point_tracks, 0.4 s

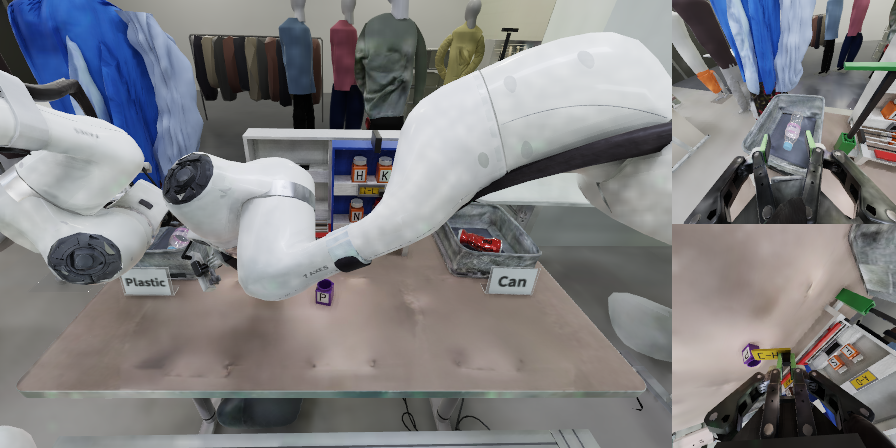R -137 82 644, 10 39 92, -57 -73 37, 14. L -421 -26 664, -36 -20 91, 93 -19 33, 59. Camera 561, 2 -83 -55
0: (254.9, 243.2, 0.534)
1: (277.8, 267.1, 0.638)
2: (270.3, 255.0, 0.651)
10: (138.2, 223.0, 0.555)
11: (170.9, 209.7, 0.677)
12: (131.9, 215.8, 0.651)

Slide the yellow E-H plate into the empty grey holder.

0: (260.5, 237.6, 0.533)
1: (282.1, 256.9, 0.642)
2: (280.0, 248.6, 0.649)
10: (138.1, 222.9, 0.555)
11: (170.9, 209.6, 0.677)
12: (132.0, 215.6, 0.651)
